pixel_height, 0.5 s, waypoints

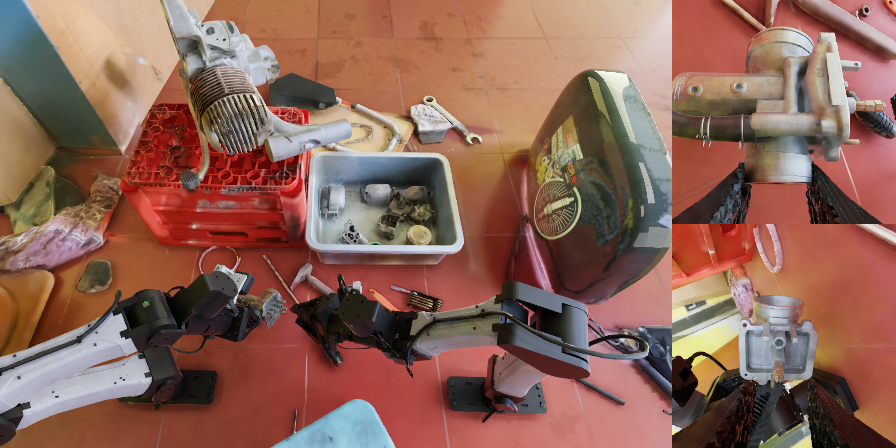R -78 819 301, -85 40 34, 22 86 -46, 32. L -182 828 292, 44 85 29, 88 -34 -34, 33. Camera 946, 0 84 54, 100 0 0

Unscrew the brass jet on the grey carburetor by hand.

R287315121502499503499 L249320117500500500467
